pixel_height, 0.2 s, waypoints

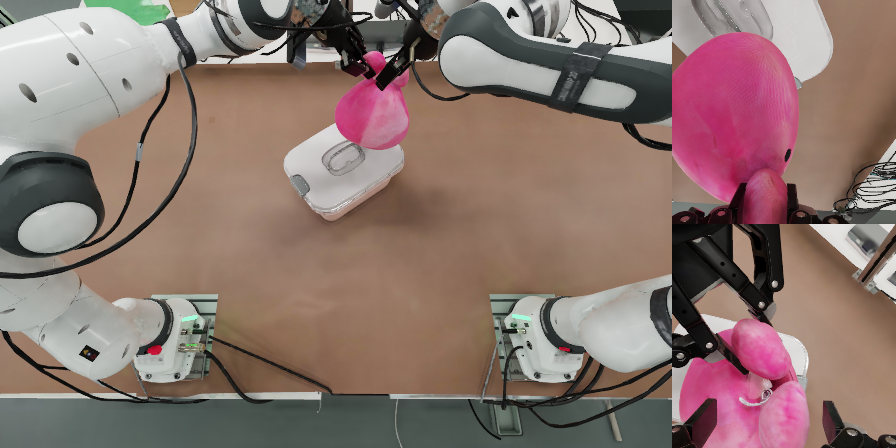R 119 522 527, -28 93 25, 66 0 75, 84. L 67 520 551, 63 78 1, -2 1 100, 30. Camera 932, -1 95 32, 100 1 0

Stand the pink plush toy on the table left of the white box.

R394075410499500499501 L367066413500499501470
